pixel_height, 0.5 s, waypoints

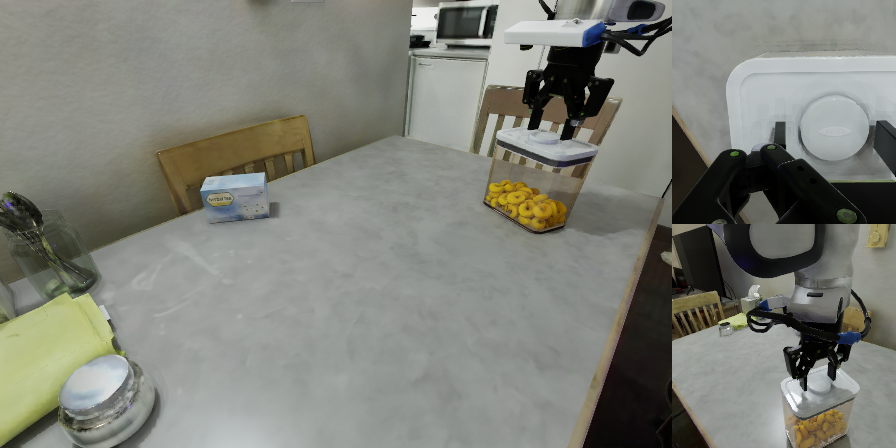R 390 186 601, -1 100 0, -35 0 94, 66. Camera 365, -1 53 85, 100 3 0

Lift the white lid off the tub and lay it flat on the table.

R546133173500500500501
